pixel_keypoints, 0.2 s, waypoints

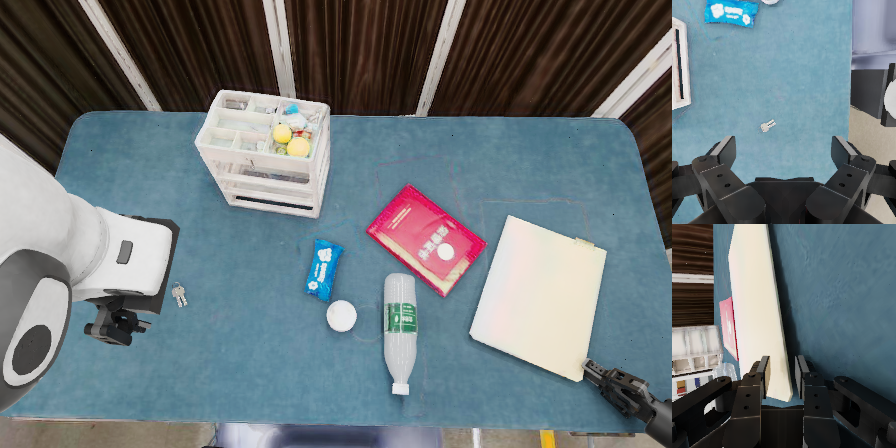R 492 283 787, -59 -44 68, 31 65 69, 24. L -244 86 540, 0 35 94, -9 93 -35, 85. Camera 864, 0 -37 -93

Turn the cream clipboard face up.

R814786503746709506745721501
